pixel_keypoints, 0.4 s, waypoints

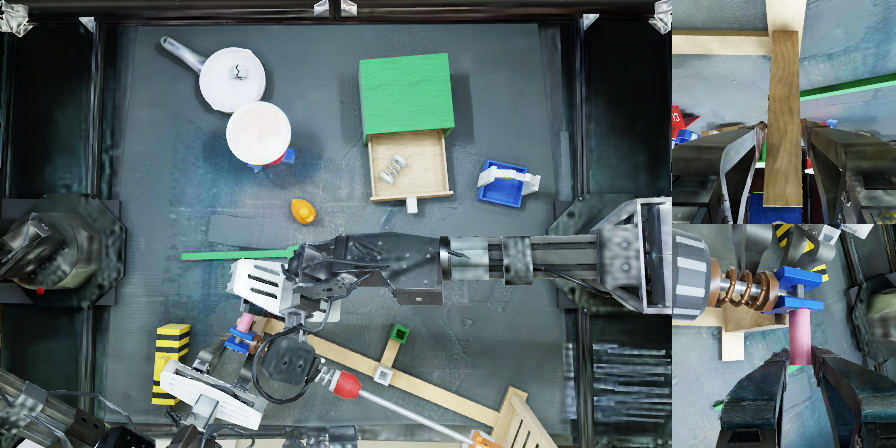R -117 116 666, -60 38 71, -80 -34 -49, 15. L -144 180 731, 27 -56 78, -93 -37 6, 24. Camera 846, -2 -7 -100

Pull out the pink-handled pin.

R462592494432636501399621488 L376764510406660506418667509
